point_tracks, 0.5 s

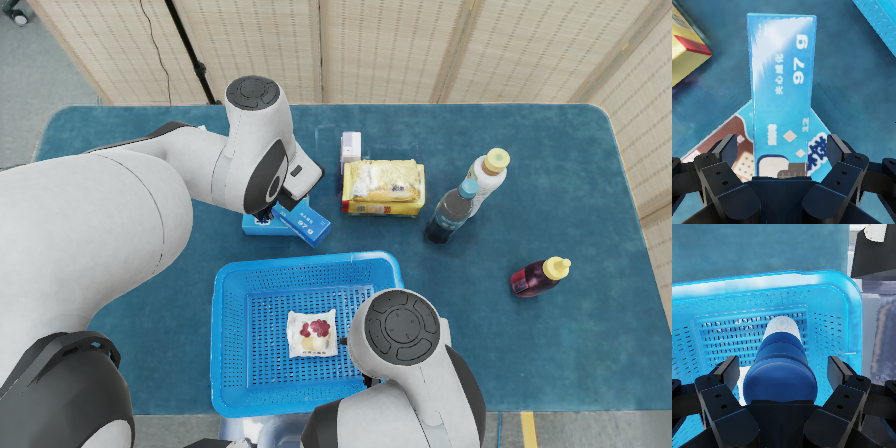R 56 212 674, -1 36 93, -3 93 -36, 76. L -108 -48 827, 0 37 93, -63 72 -29, 79. Camera 854, 1 -36 -93
0: (377.5, 345.5, 0.563)
1: (369.7, 322.1, 0.692)
2: (369.9, 382.7, 0.657)
10: (274.9, 171.2, 0.716)
11: (266.3, 217.5, 0.813)
12: (298.9, 183.6, 0.842)

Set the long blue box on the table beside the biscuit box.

0: (382.6, 340.4, 0.499)
1: (373.6, 315.7, 0.629)
2: (374.1, 382.3, 0.594)
10: (276.8, 176.6, 0.735)
11: (267.6, 220.9, 0.832)
12: (299.6, 187.8, 0.861)
